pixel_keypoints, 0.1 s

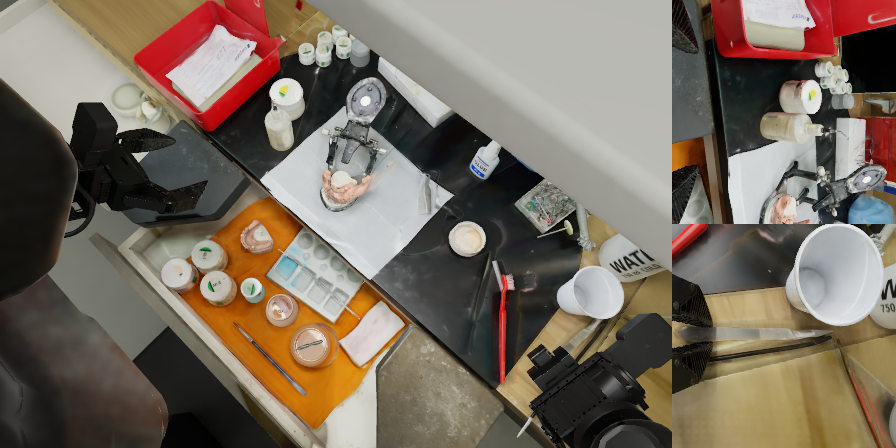R 325 218 717, 28 12 95, 61 75 -27, 15. L -226 -104 783, 63 -27 73, 63 72 -28, 95. Camera 761, 0 -34 -94

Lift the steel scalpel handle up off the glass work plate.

R720747492701713491711730496
